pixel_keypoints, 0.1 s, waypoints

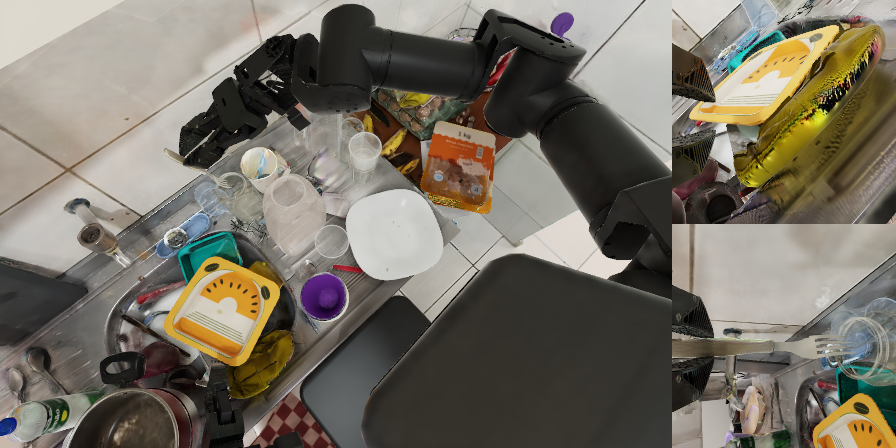R -267 -117 594, -80 49 35, 41 87 -27, 18. L -251 302 690, -40 -43 81, -29 90 34, 27. Camera 925, 0 -32 -95

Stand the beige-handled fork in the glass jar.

R415373612370420601373432610 L386799500376734501380705498
